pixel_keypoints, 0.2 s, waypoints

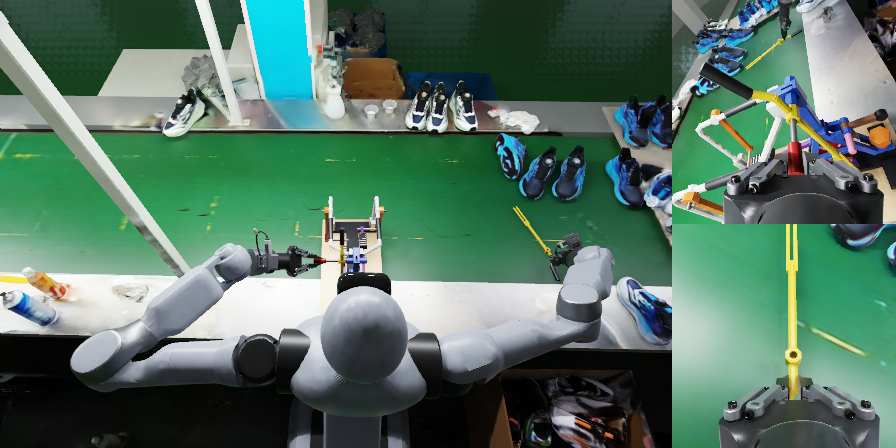R 837 124 1462, 13 2 99, 89 -43 -11, 10. L -50 116 1188, 77 6 64, -1 100 -8, 16. Camera 1330, -1 -54 -84

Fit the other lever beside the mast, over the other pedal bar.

R732544482714543483719540484 L452555500484560501484550500
